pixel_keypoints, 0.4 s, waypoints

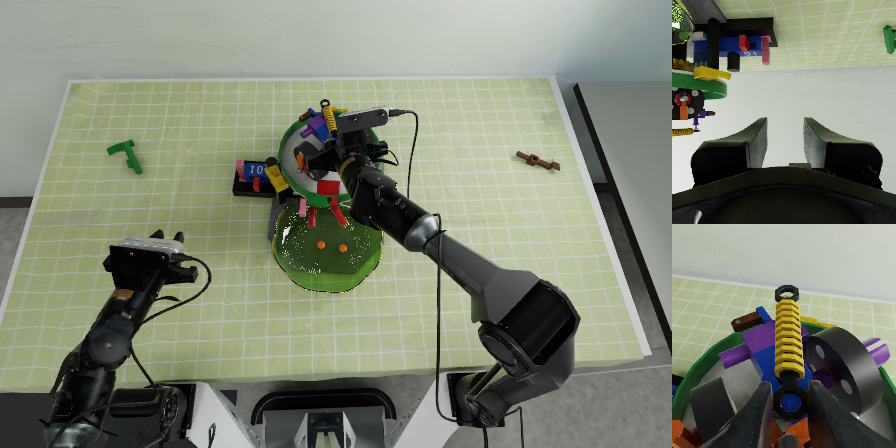R 2 -160 756, -23 -55 80, 97 -22 13, 18. L -289 26 691, 10 -65 75, -99 -13 3, 28. Camera 868, 3 -41 -91

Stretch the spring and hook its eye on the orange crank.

R517420510495382512506378509 L302602500320519500350525500
